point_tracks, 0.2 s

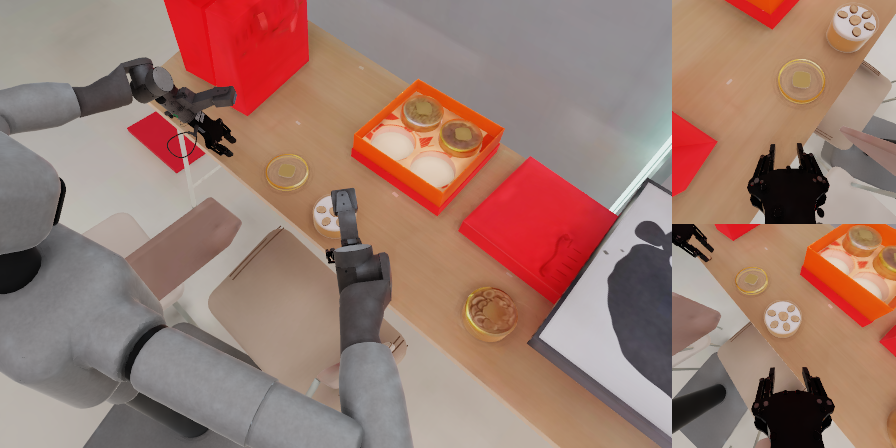R 23 61 1111, -6 -7 100, 99 -10 5, 50. L -287 -210 1344, 54 46 70, -7 86 -51, 39. Camera 1096, 0 -51 -86
0: (350.9, 258.7, 0.992)
1: (330.7, 252.8, 1.110)
2: (361.8, 249.5, 1.113)
10: (196.7, 118.9, 1.260)
11: (227.6, 154.7, 1.329)
12: (231.5, 137.6, 1.359)

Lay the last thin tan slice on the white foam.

0: (351.0, 258.7, 0.992)
1: (330.6, 252.8, 1.110)
2: (361.9, 249.5, 1.113)
10: (189.3, 114.9, 1.274)
11: (220.0, 151.0, 1.343)
12: (223.9, 133.1, 1.375)
